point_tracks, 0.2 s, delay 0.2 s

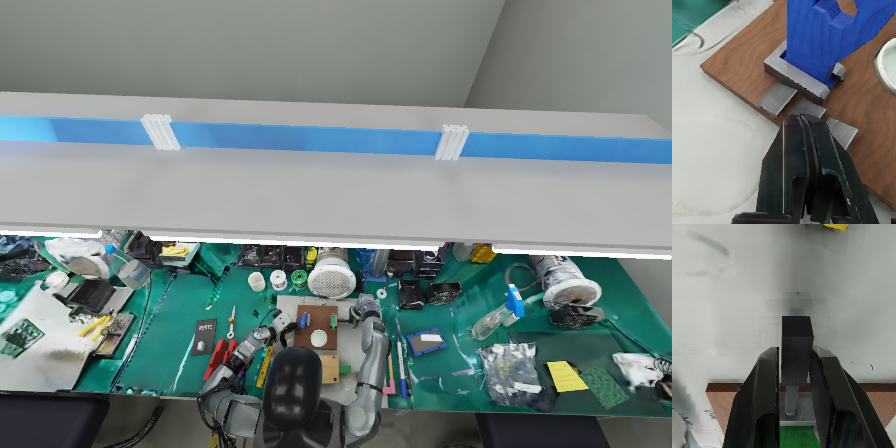R 66 380 1064, -20 63 75, -2 76 -65, 14. L -160 397 1054, 67 1 74, 57 64 -52, 0. Camera 1090, 2 -64 -76
0: (361.2, 308.5, 0.974)
1: (352.8, 316.3, 1.075)
2: (352.9, 324.8, 1.053)
10: (269.0, 334.5, 0.965)
11: (296.4, 327.7, 1.049)
12: (293.9, 323.4, 1.060)

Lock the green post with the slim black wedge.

0: (360.6, 305.5, 0.973)
1: (352.1, 314.3, 1.071)
2: (352.2, 319.4, 1.059)
10: (269.1, 334.7, 0.966)
11: (296.3, 328.5, 1.050)
12: (293.8, 324.2, 1.061)
